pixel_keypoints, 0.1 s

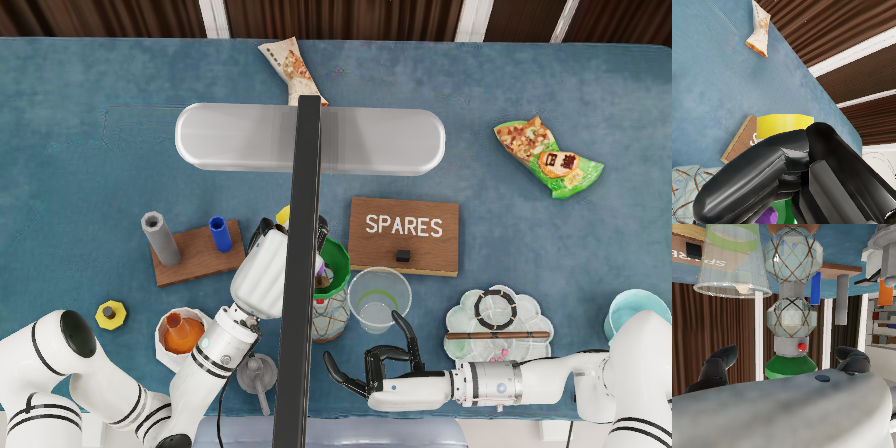R 38 151 1061, -49 -65 58, -86 47 -20, 99, tips -2 74 140, -10 163 144, -18 70 92, -34 75 80, -51 77 69. L -46 9 1029, 27 -47 84, 64 -57 -52, 43, tips 0 93 124, 16 132 147, 20 69 88, 37 74 78, 53 77 69. Camera 1209, 0 -42 -91

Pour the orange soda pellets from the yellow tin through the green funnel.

R575767500566632500489698499t500500500i500500500 L439595502478500503455527496i500501500
